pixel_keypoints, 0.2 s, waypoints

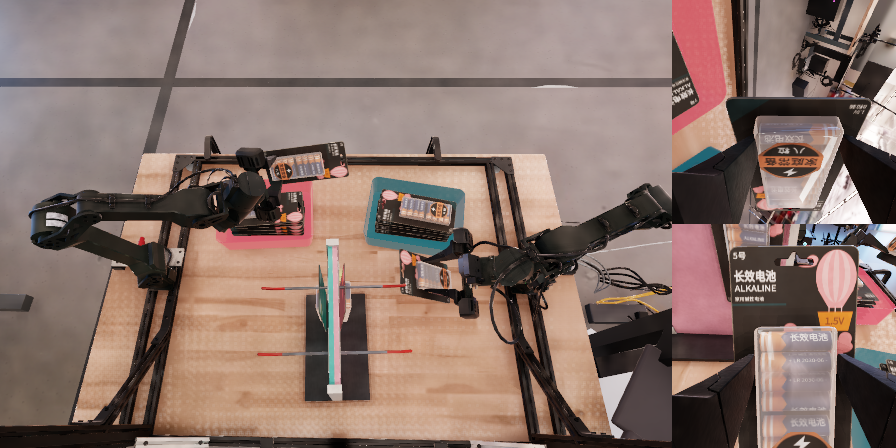R 199 109 856, -87 14 47, 2 -95 31, 56. L -142 -126 963, 40 -57 72, -17 -82 -55, 56. Camera 1026, -1 -42 -91

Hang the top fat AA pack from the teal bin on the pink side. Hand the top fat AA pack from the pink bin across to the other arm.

R655579492595598499594573484 L417462503442410509445428488
